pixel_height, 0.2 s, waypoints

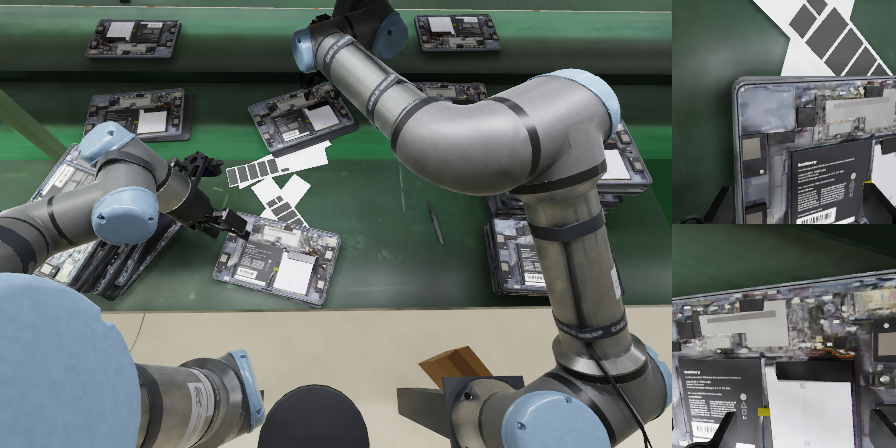R -28 704 693, -29 95 -12, 88 32 36, 88. L -215 703 288, 41 91 -11, 88 -42 -23, 88. Camera 767, 2 91 41, 100 -2 0

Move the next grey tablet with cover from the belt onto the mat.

R334092056499493502500 L233236064
